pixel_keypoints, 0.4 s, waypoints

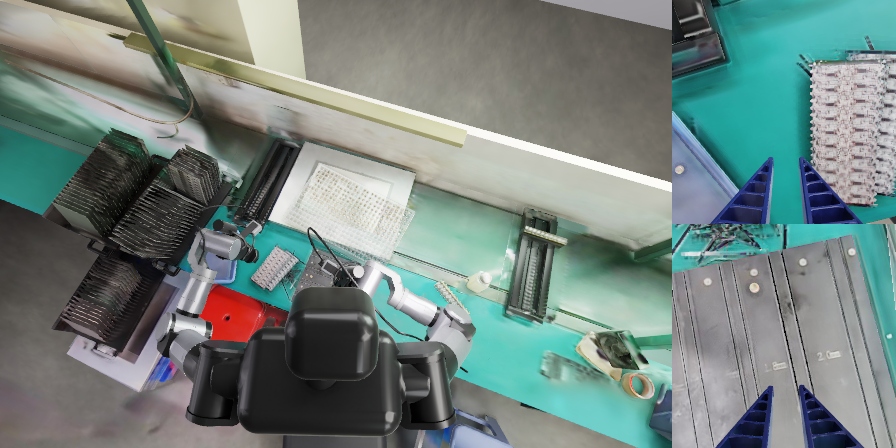R 2 211 1284, -39 12 91, 52 -79 33, 22. L -311 108 1300, 19 14 97, 80 55 -23, 22. Camera 1330, -1 -38 -93

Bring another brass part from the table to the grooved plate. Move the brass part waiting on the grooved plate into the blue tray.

R540602492523603497533589497 L446562494461571492452558495
